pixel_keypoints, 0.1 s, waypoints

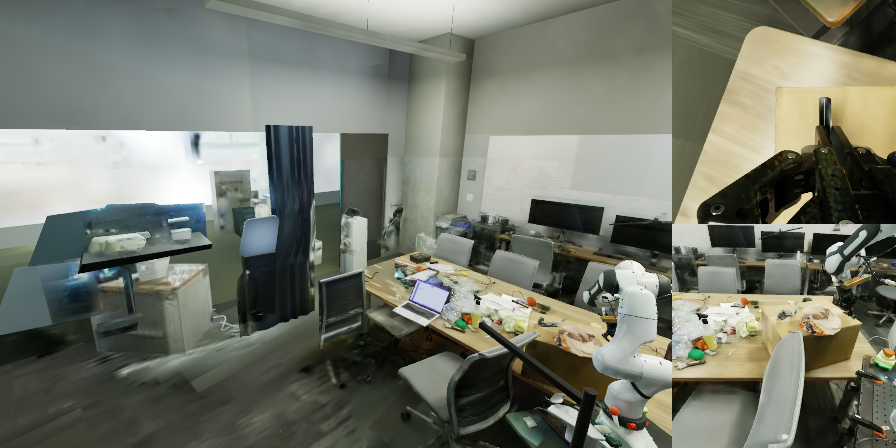R 1471 660 1633, -1 97 -23, -82 12 57, 8. Camera 1215, 0 -97 -26

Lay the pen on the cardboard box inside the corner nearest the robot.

R780658504785693508782693502
